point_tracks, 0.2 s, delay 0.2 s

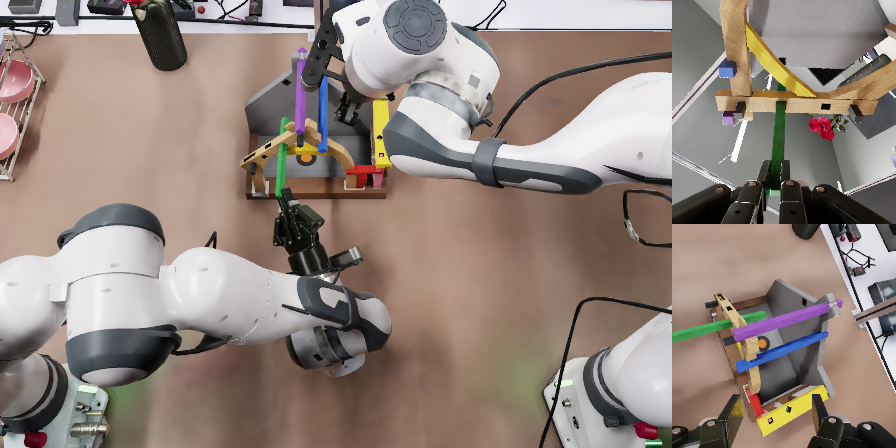R 21 -223 951, -19 -1 98, 35 -94 6, 61. L -100 -53 1076, -35 -93 14, -68 35 64, 11. Camera 1147, 1 -45 -89
0: (365.5, 77.6, 0.833)
1: (340.3, 116.6, 0.948)
2: (356.5, 73.4, 0.953)
10: (306.2, 254.0, 1.060)
11: (280.1, 199.8, 1.086)
12: (290.1, 193.6, 1.066)

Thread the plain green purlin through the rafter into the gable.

0: (365.6, 77.7, 0.833)
1: (340.4, 116.6, 0.949)
2: (356.4, 73.6, 0.953)
10: (307.8, 248.6, 1.065)
11: (282.7, 194.0, 1.087)
12: (289.0, 189.9, 1.074)
